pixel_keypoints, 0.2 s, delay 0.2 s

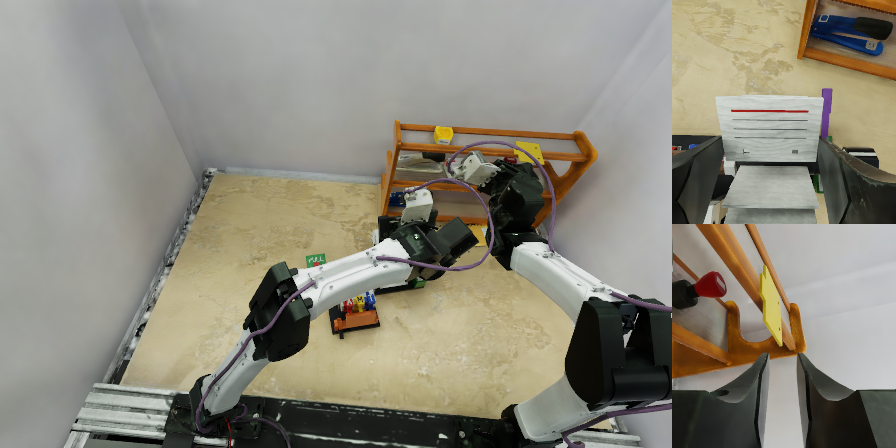R 431 -127 754, 35 -75 56, 26 -49 -83, 22. L 145 26 771, -16 -44 88, 99 -13 11, 75. Camera 819, 2 -62 -79

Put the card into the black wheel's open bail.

R682474500677428504692409496 L580562513577517510544523512
